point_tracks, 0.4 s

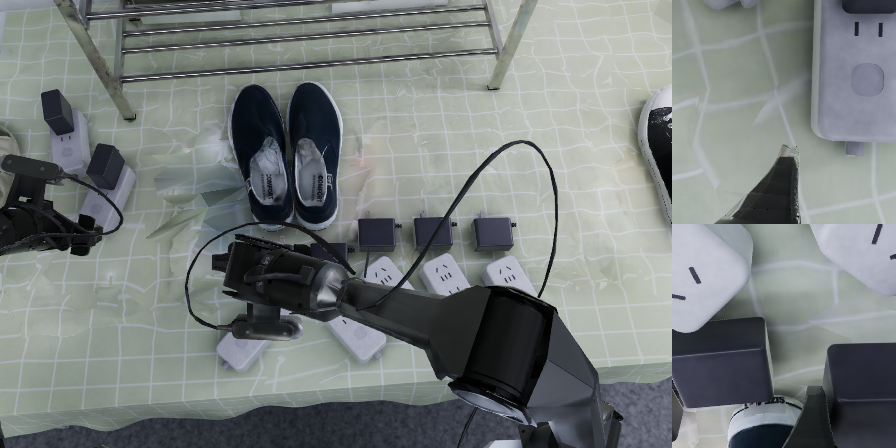R -91 55 818, -5 2 100, -100 -5 -5, 56. L -385 2 849, 10 -4 99, 97 21 -9, 74. Camera 854, 0 -39 -92
0: (265.7, 267.7, 0.698)
1: (298.5, 264.1, 0.820)
2: (244.2, 261.5, 0.816)
10: (19.2, 229.1, 0.730)
11: (102.2, 231.9, 0.845)
12: (42.3, 218.6, 0.853)

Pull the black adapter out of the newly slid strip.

0: (267.6, 274.0, 0.726)
1: (301.4, 267.5, 0.846)
2: (253.3, 267.4, 0.846)
10: (19.4, 229.1, 0.730)
11: (102.6, 231.8, 0.845)
12: (42.3, 218.5, 0.853)
